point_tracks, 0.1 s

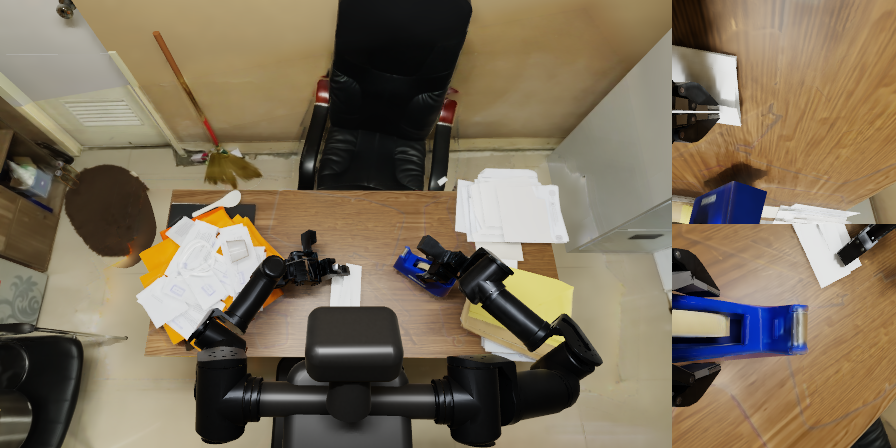R 291 144 1277, -35 12 93, 55 -78 31, 63. L 33 163 1340, 72 14 68, 68 -37 -64, 2. Camera 1342, 0 -36 -93
0: (447.6, 267.4, 1.166)
1: (418.8, 278.5, 1.264)
2: (431.1, 257.8, 1.290)
10: (319.6, 269.6, 1.258)
11: (347.9, 270.6, 1.333)
12: (343.5, 272.4, 1.347)

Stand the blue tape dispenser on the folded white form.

0: (447.9, 266.4, 1.163)
1: (421.9, 272.0, 1.268)
2: (428.2, 261.3, 1.281)
10: (319.6, 269.6, 1.258)
11: (348.0, 270.6, 1.333)
12: (343.4, 272.5, 1.347)
